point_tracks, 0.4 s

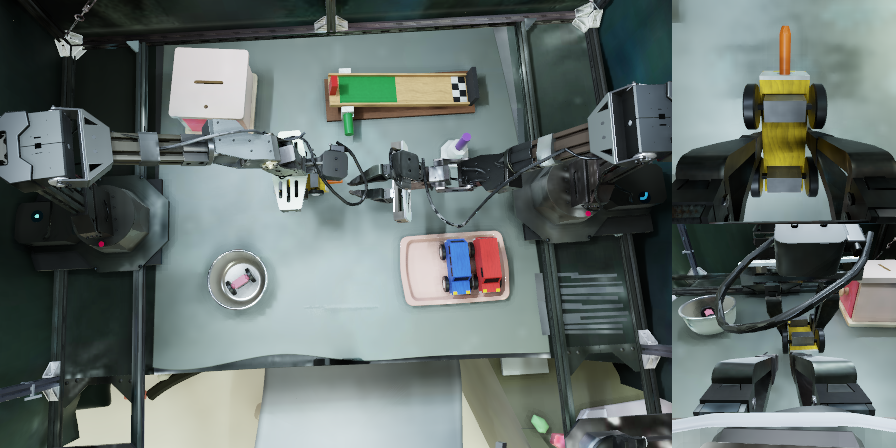R 35 -70 950, -95 8 31, -2 -98 20, 9. L -74 -84 1002, 19 17 97, 3 98 -17, 36. Camera 1029, 0 -18 -98
0: (415.3, 181.5, 0.913)
1: (354.2, 195.3, 0.947)
2: (353.8, 181.0, 0.953)
10: (283.0, 167.0, 0.886)
11: (300.2, 196.4, 0.997)
12: (299.8, 170.2, 1.007)

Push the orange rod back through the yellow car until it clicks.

0: (414.0, 190.2, 0.899)
1: (352.6, 203.5, 0.936)
2: (352.0, 193.5, 0.939)
10: (268.1, 193.2, 0.872)
11: (300.2, 208.9, 0.979)
12: (299.7, 199.2, 0.982)
